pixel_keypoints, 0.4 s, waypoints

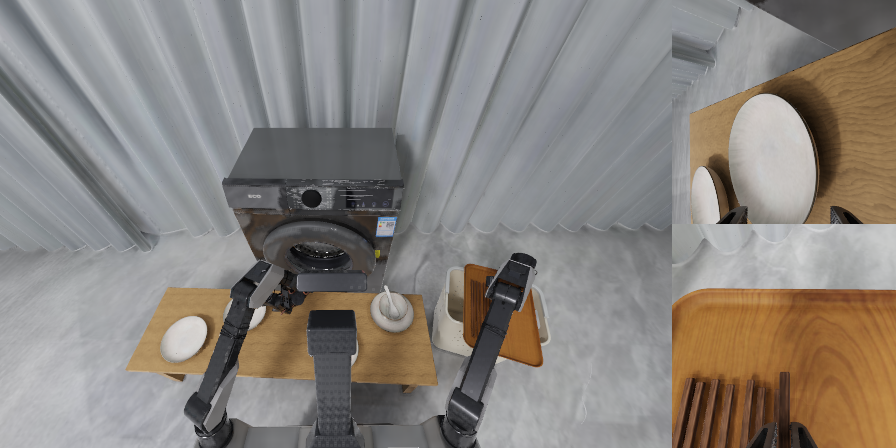R 647 259 1061, 14 35 93, 96 18 -21, 3. L -267 333 1035, -67 39 63, 72 54 43, 40. Camera 1393, -3 -66 -75

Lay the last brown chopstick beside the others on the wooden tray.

R672592510657598507660600509 L450616500441630503426619497
